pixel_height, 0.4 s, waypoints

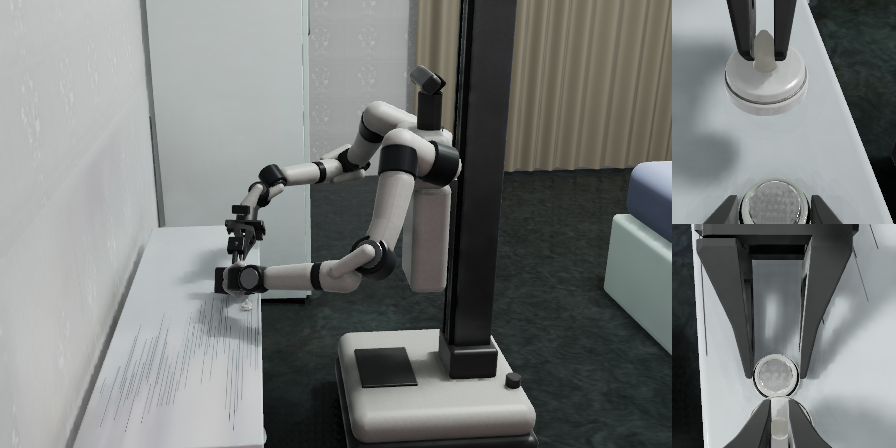R -246 760 1838, -4 67 -74, -100 0 6, 6. L -246 815 1792, 5 45 89, 100 0 -6, 28. Base. Camera 826, 0 34 94, 100 0 0

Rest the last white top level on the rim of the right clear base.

R252257055500500500497 L241281013500500500496 B500500500
